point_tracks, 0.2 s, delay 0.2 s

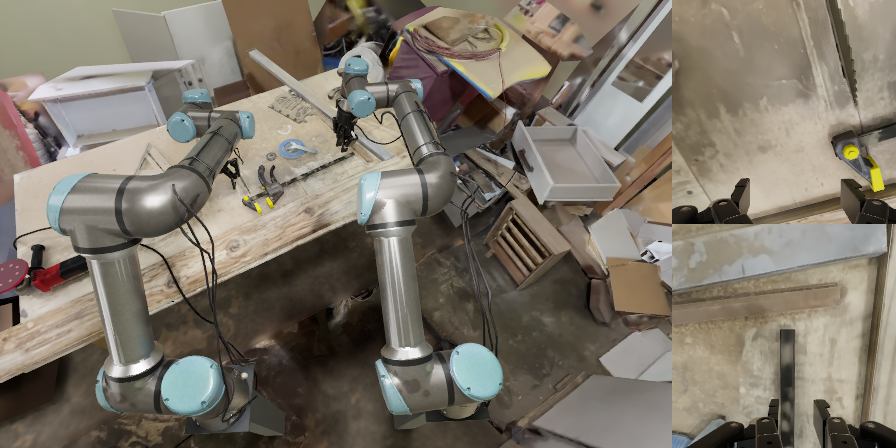R 21 -288 1319, -14 62 78, 51 72 -48, 32. L -385 -119 1209, 6 80 59, 99 -14 9, 75. Camera 1034, -2 -55 -84
0: (346.8, 118.9, 1.226)
1: (338.1, 142.1, 1.331)
2: (345.3, 150.6, 1.306)
10: (213.2, 156.5, 1.138)
11: (236.7, 187.0, 1.213)
12: (208.3, 190.7, 1.205)

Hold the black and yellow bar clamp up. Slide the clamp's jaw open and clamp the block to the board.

0: (346.2, 119.2, 1.228)
1: (337.5, 142.4, 1.333)
2: (344.8, 150.9, 1.308)
10: (253.0, 141.8, 1.180)
11: (276.6, 167.5, 1.266)
12: (251.6, 178.0, 1.242)
